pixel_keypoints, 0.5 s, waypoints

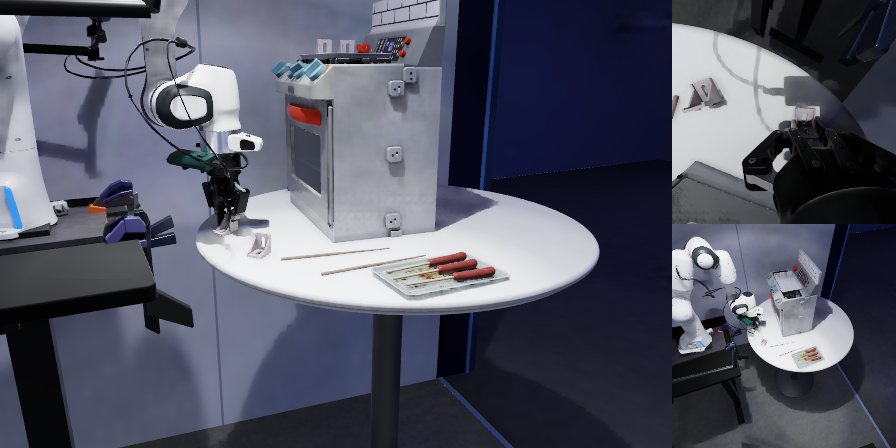R -244 0 1186, 0 95 30, -76 -19 63, 36. Camera 367, 0 -96 -29

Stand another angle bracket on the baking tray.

R389281448400369458382366442
